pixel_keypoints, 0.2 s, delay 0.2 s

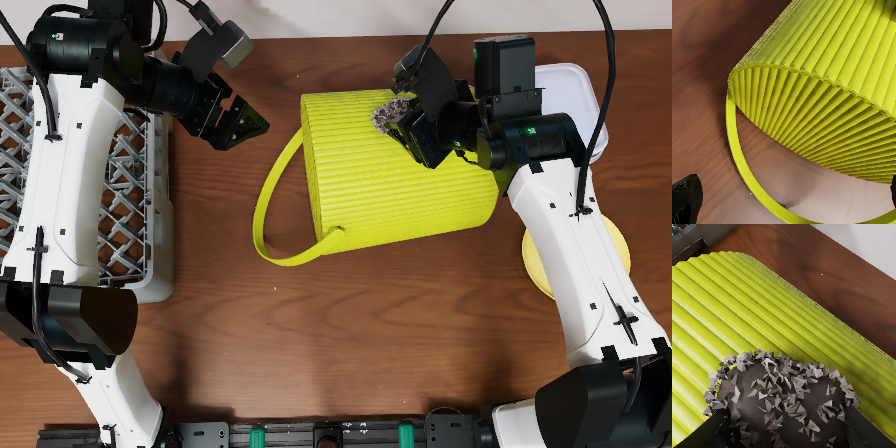R 90 -144 706, -56 -24 79, 68 -68 27, 44. L -124 -152 683, 62 4 78, 60 61 -51, 90. Camera 885, 0 -32 -95

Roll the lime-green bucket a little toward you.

R668366523587373525613338523 L328295500430363498387299501
